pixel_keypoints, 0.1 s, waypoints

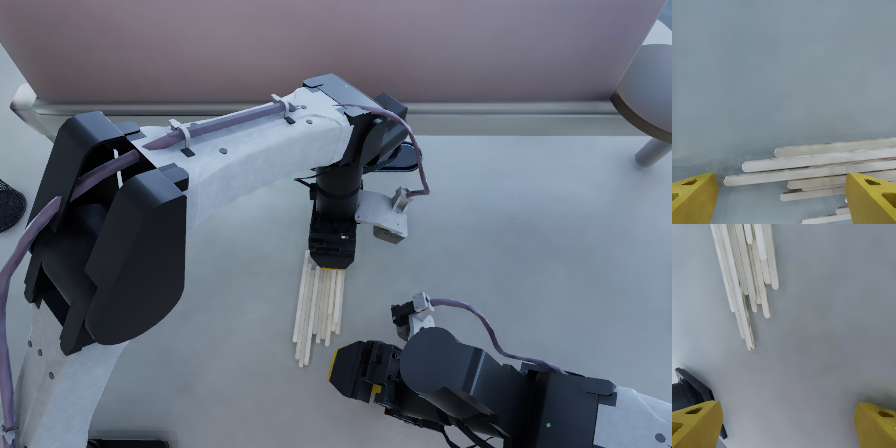R 27 194 486, -68 15 72, 68 50 54, 65. L 0 23 592, -2 57 82, -8 82 -57, 66. Camera 556, -1 -45 -89

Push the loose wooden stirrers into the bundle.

R604751505500714508545742505 L502474469498584474502514473
